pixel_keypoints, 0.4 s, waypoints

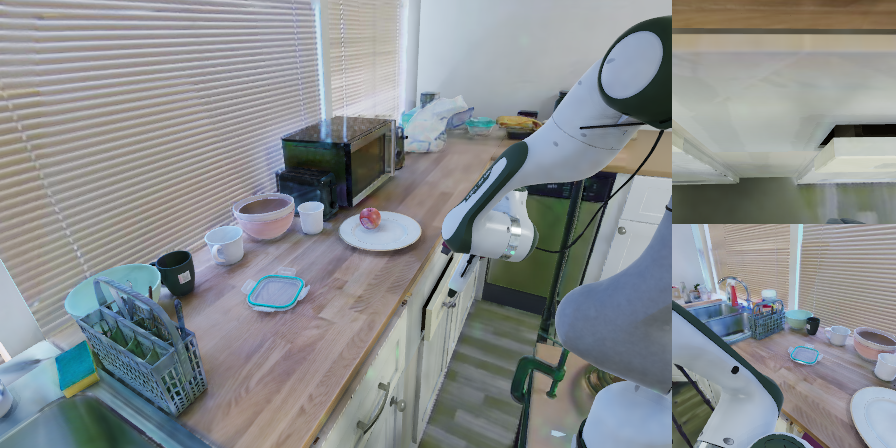R 312 182 979, -17 79 59, 52 -44 73, 0. Camera 813, -5 -89 -46

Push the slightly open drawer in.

R641540548620588546622583546
